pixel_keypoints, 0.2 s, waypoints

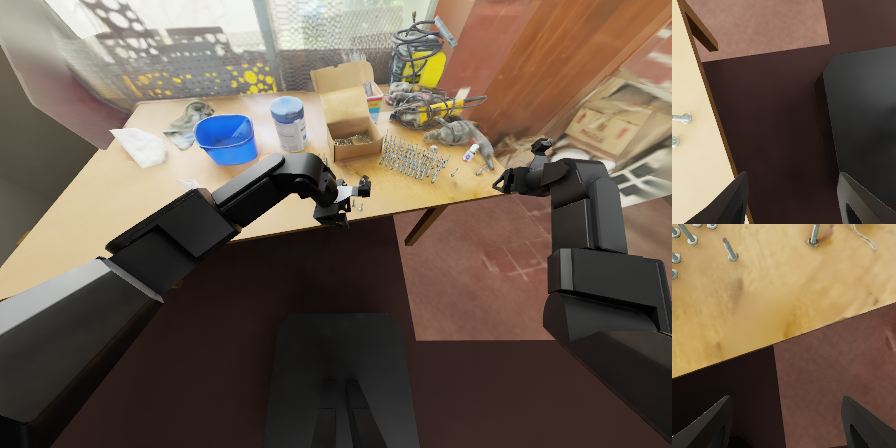R 525 -115 577, 6 -3 100, 99 11 -5, 63. L 26 -17 499, 49 50 71, -15 86 -49, 50. Base. Camera 568, 1 -50 -87

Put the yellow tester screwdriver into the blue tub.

R711432500654442500686446499 L485449499508506504511477496 B510502498
